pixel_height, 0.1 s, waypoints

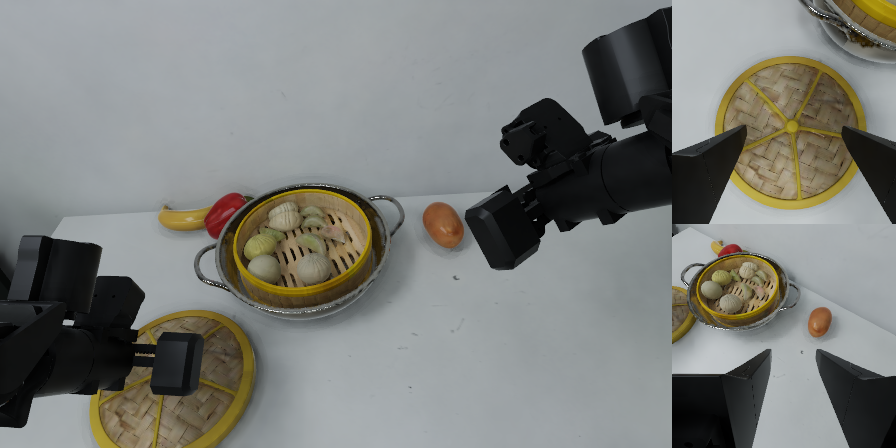R 157 328 338, -39 74 55, 81 0 58, 40. L -265 460 246, 4 88 47, 100 0 -9, 86. Camera 549, -5 70 71, 100 8 0

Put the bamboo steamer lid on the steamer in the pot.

R499212221499501500499 L151360086500500500460
